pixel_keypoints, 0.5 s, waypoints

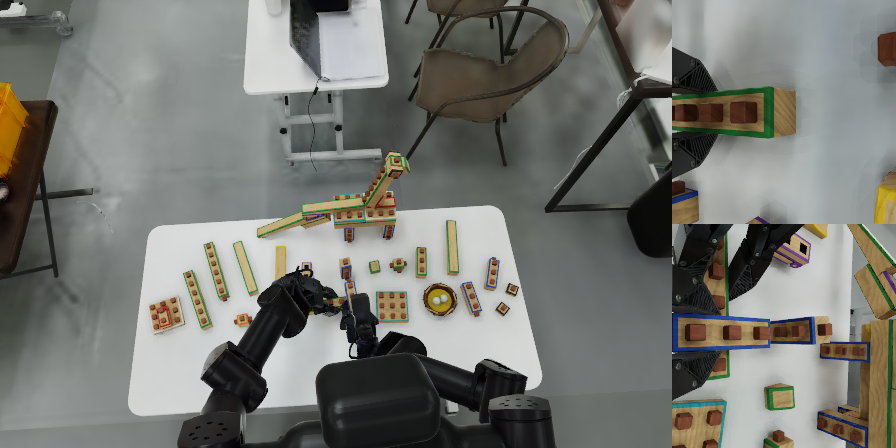R 51 240 1453, -11 -32 94, 99 -13 7, 31. L -3 245 1491, 52 32 79, -15 -88 45, 31. Camera 1464, -1 -45 -89

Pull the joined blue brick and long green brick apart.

R517649497511617498518615496 L475614503496621498496631508
